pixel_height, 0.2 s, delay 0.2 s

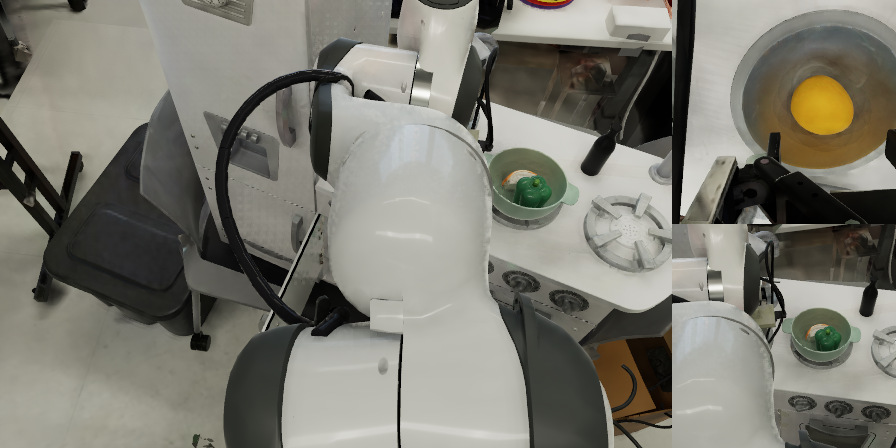R 125 717 585, 4 98 19, -99 1 15, 78. Camera 1034, 0 86 52, 100 0 0

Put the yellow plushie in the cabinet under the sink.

R414142317500501500500
